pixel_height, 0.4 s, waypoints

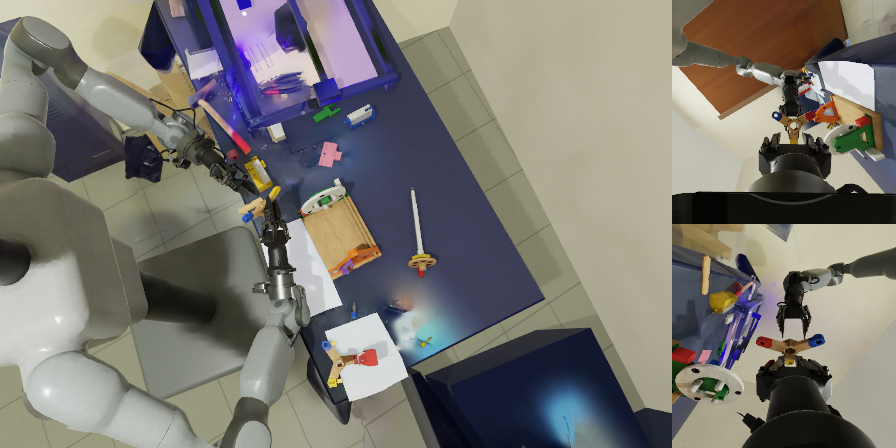R -165 1100 347, -12 -24 96, -39 -88 -27, 25. L -219 1105 367, 75 -6 -66, 35 88 32, 54. Camera 1344, 0 97 25, 100 0 0

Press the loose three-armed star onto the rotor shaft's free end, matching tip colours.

R271199248502499503475 L248193232498502499499
